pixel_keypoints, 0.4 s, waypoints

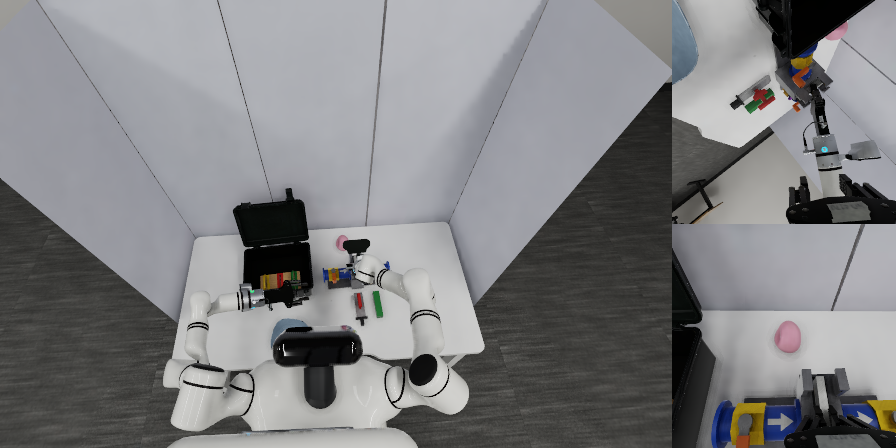R 82 167 1408, -4 6 100, 99 -10 5, 10. L -110 230 1181, 94 -7 33, -7 -100 -2, 43. Camera 1376, -2 -56 -83

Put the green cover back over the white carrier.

R523564500515562500526561500 L432608500467585500468617500
